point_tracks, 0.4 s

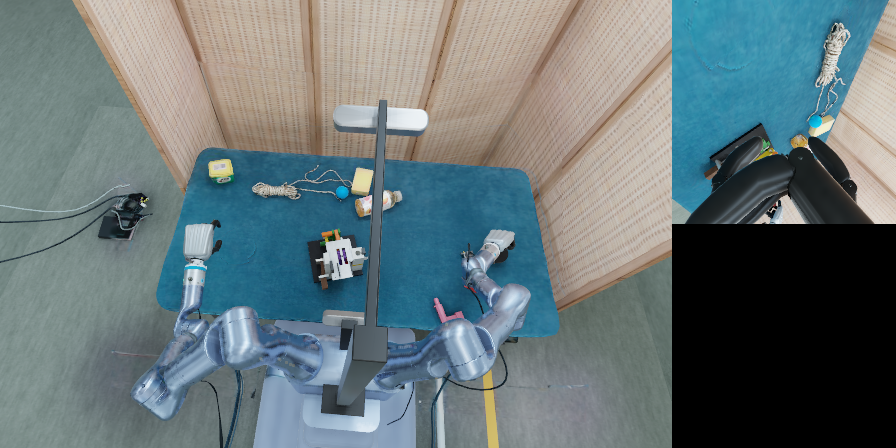R 576 101 1388, -3 46 89, 44 -79 43, 82, tips -41 84 130, -52 150 137, -52 87 95, -55 85 65, -70 83 53. L -365 33 1199, 50 -10 86, 0 -99 -12, 39, tips 23 97 120, 45 125 139, 38 76 82, 48 74 63, 62 70 51. Camera 1297, 2 -47 -88
0: (509.9, 237.7, 1.282)
1: (491.8, 263.9, 1.366)
2: (499.3, 240.6, 1.410)
3: (-0.041, 0.084, 0.130)
4: (-0.052, 0.150, 0.137)
5: (-0.052, 0.087, 0.095)
6: (-0.055, 0.085, 0.065)
7: (-0.070, 0.083, 0.053)
10: (187.0, 239.8, 1.096)
11: (218.7, 225.1, 1.196)
12: (219.3, 243.7, 1.203)
13: (0.023, 0.097, 0.120)
14: (0.045, 0.125, 0.139)
15: (0.038, 0.076, 0.082)
16: (0.048, 0.074, 0.063)
17: (0.062, 0.070, 0.051)

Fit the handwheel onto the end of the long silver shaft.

0: (511.8, 233.9, 1.259)
1: (494.2, 255.5, 1.353)
2: (498.3, 242.1, 1.378)
10: (187.0, 239.8, 1.096)
11: (218.6, 224.3, 1.195)
12: (219.4, 244.5, 1.203)
13: (0.023, 0.098, 0.119)
14: (0.045, 0.124, 0.139)
